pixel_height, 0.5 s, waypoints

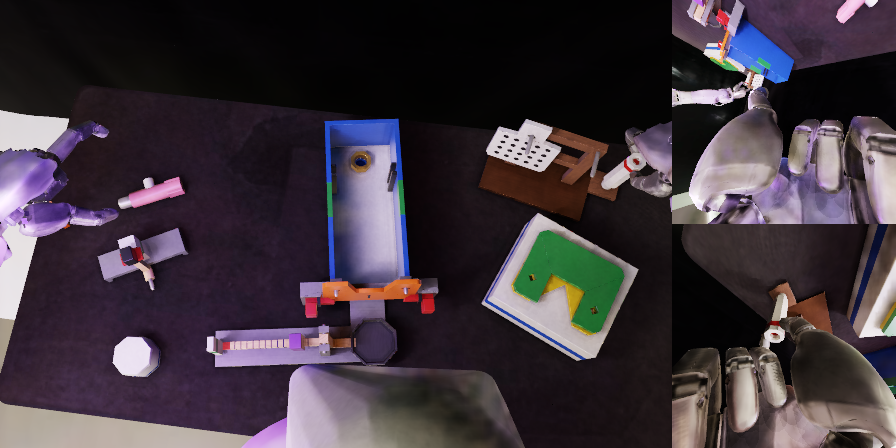R 501 927 384, 19 97 16, -10 18 -98, 27, tips -55 -77 196, -50 -109 196, -28 -77 100, -9 -79 93, 9 -87 83. L -322 759 293, 54 79 29, -14 -26 95, 95, tips -66 44 197, -67 156 197, -23 75 103, -3 77 97, 16 85 87. Camera 1045, 0 96 29, 100 0 0

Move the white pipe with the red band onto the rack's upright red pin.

R636164117500500500519t496509503i496491503
